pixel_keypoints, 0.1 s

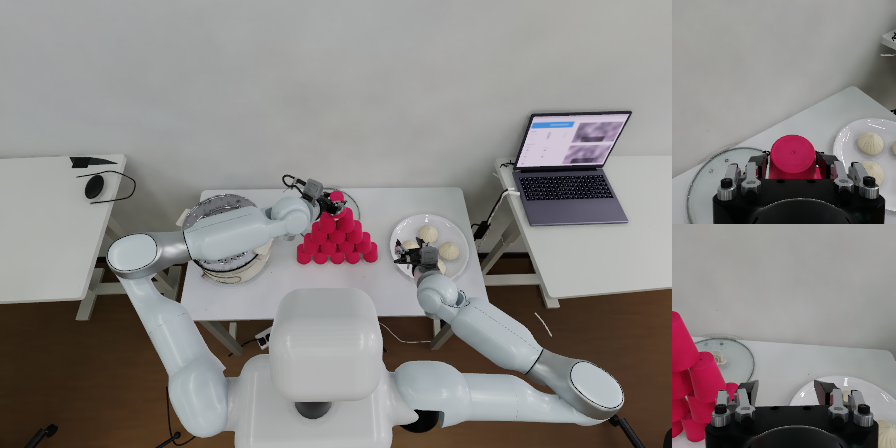R 225 50 1209, -8 -41 91, 99 -9 5, 61. L 5 -80 1208, 41 -19 89, 84 46 -28, 47. Camera 1414, -1 -51 -86

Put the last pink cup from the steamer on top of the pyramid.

R581551500557526500584522500 L486474507510471507495459505
